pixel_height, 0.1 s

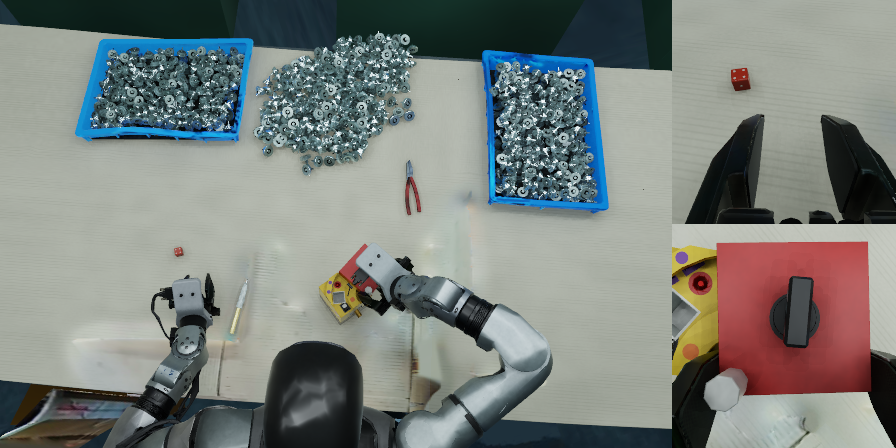R 84 1047 234, -36 86 35, 69 -1 72, 72. L -260 1110 248, -8 47 88, 100 3 8, 33. Camera 1158, 1 95 31, 100 -1 0

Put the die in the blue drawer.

R376280111500500500459 L190275043498491499501
